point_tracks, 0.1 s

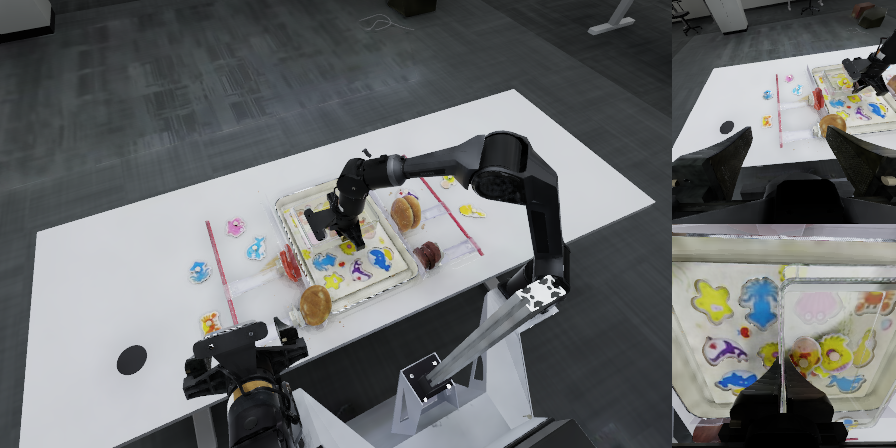R 21 29 834, 2 53 85, -43 -76 49, 2. L -142 173 517, -33 -25 91, 93 -23 28, 100. Camera 748, 0 -57 -82
0: (344.7, 208.0, 0.733)
1: (346.3, 239.2, 0.829)
2: (342.5, 232.4, 0.839)
10: (251.8, 391.9, 0.408)
11: (281.7, 324.3, 0.533)
12: (202.9, 349.7, 0.500)

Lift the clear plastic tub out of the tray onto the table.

0: (344.9, 193.1, 0.693)
1: (345.1, 227.1, 0.791)
2: (341.4, 220.6, 0.800)
